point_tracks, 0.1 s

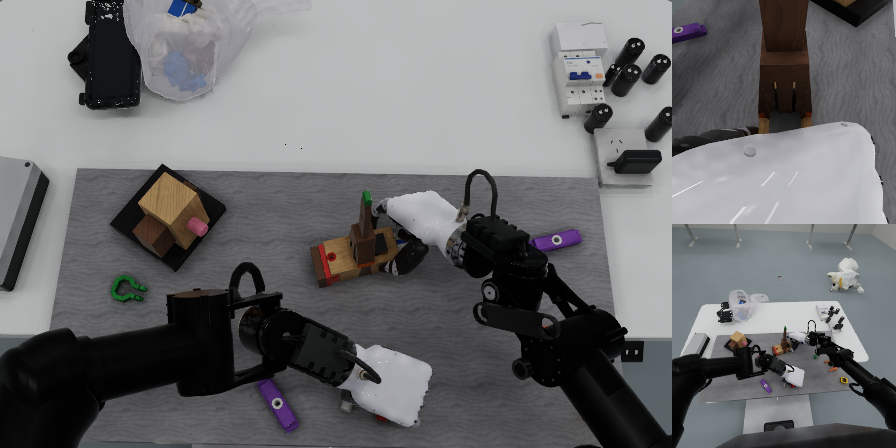R 59 35 962, -74 41 54, -23 -90 36, 50, tips -57 106 187, -62 177 204, -63 120 151, -83 124 141, -103 129 132. L 63 252 908, -9 60 80, 95 29 -11, 19, tips 37 116 187, 39 173 198, 43 127 147, 64 131 139, 85 135 132. Camera 977, 0 -36 -93
0: (448.3, 213.5, 0.898)
1: (384.3, 271.5, 0.950)
2: (371.8, 226.4, 0.975)
3: (-0.057, 0.106, 0.187)
4: (-0.062, 0.177, 0.204)
5: (-0.063, 0.120, 0.151)
6: (-0.083, 0.124, 0.141)
7: (-0.103, 0.129, 0.132)
10: (398.4, 375.0, 0.813)
11: (397.3, 417.6, 0.906)
12: (369.5, 408.2, 0.911)
13: (0.037, 0.116, 0.187)
14: (0.039, 0.173, 0.198)
15: (0.043, 0.127, 0.147)
16: (0.064, 0.131, 0.139)
17: (0.085, 0.135, 0.132)

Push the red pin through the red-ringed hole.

0: (448.2, 213.6, 0.898)
1: (379.6, 255.2, 0.958)
2: (376.1, 242.2, 0.966)
10: (397.5, 375.2, 0.814)
11: (389.8, 415.3, 0.909)
12: (375.5, 410.5, 0.911)
13: (0.037, 0.119, 0.187)
14: (0.039, 0.169, 0.197)
